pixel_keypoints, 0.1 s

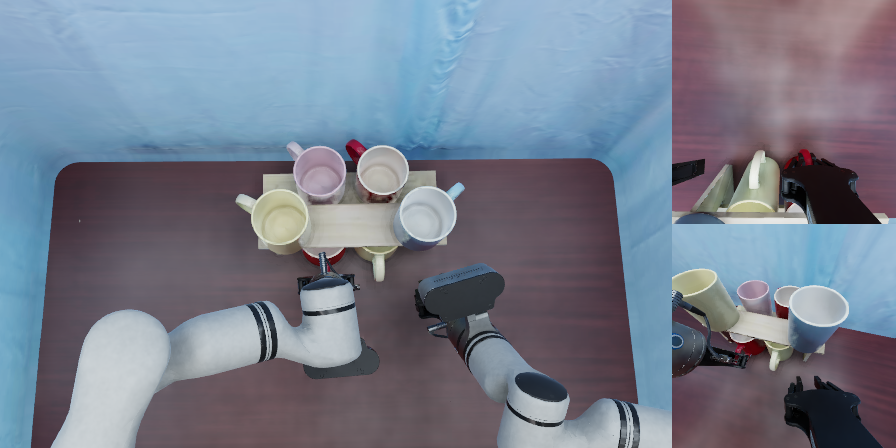R 154 95 876, -15 -30 94, 95 -30 5, 28. L -16 93 926, -2 -2 100, -100 6 -2, 14. Camera 983, 0 -19 -98

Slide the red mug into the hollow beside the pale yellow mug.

R625644500582599500613583500 L489594501483581501496580500
